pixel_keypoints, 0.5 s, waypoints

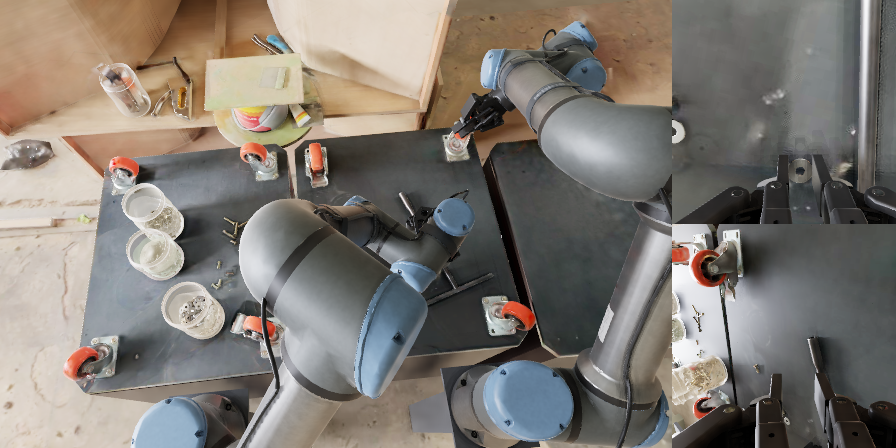R 306 -230 1071, -67 51 55, 72 24 65, 24. L 231 118 1099, 2 43 90, 94 -32 14, 18. Camera 1074, -2 -43 -90

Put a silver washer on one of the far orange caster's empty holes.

R666313500617355498629367502 L601539485596565486588568488
